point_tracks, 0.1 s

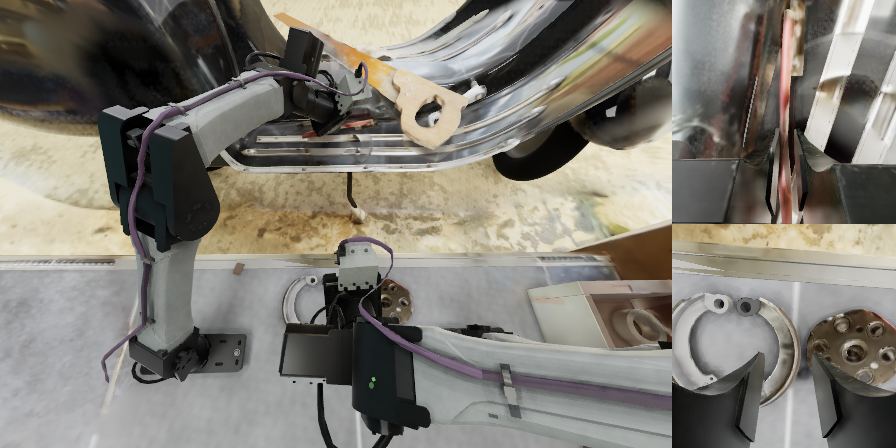R 28 148 444, -6 -27 96, 100 -7 4, 44. L 1 -264 590, 62 -12 78, 26 96 -6, 13. Camera 549, 2 -41 -91
0: (358.7, 343.5, 0.328)
1: (334.0, 297.9, 0.443)
2: (365.0, 295.3, 0.445)
10: (303.9, 114.3, 0.497)
11: (337.9, 132.2, 0.589)
12: (334.8, 120.8, 0.591)

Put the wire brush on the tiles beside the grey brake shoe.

0: (361.5, 344.9, 0.309)
1: (334.1, 296.9, 0.423)
2: (366.7, 294.2, 0.426)
10: (301.3, 104.8, 0.469)
11: (337.4, 120.8, 0.560)
12: (335.3, 113.5, 0.560)
